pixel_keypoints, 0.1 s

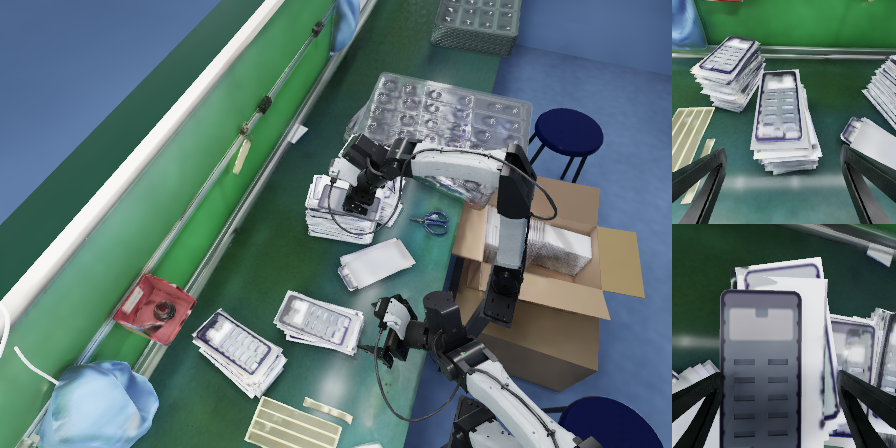R 42 -83 1149, -39 23 89, 27 -90 35, 97. L 76 226 942, -83 -2 56, 35 -80 49, 97. Camera 1075, 0 -56 -83

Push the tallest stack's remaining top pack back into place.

R536431499509484497522423500 L585667500542616502525692498
